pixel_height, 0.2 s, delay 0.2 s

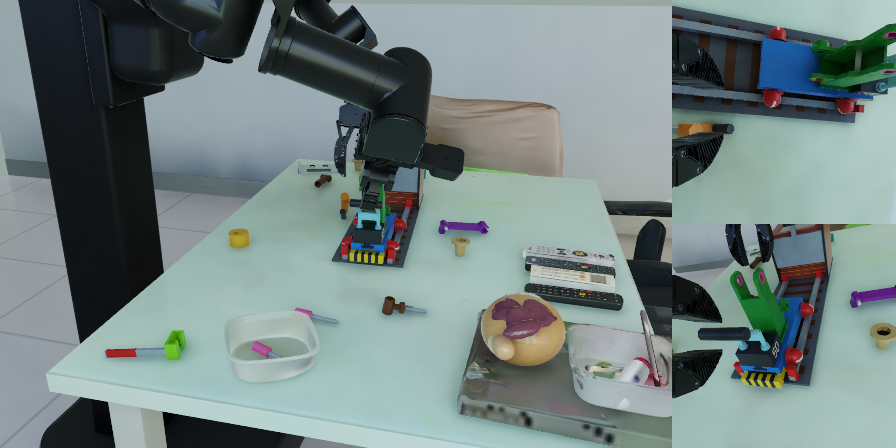R 59 388 1111, -11 69 72, -16 70 -69, 26. L 42 435 1413, -5 94 -34, -99 0 14, 42. Camera 556, 0 37 93, 100 0 0

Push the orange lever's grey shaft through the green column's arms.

R369195169501500500501 L347172113513498498499
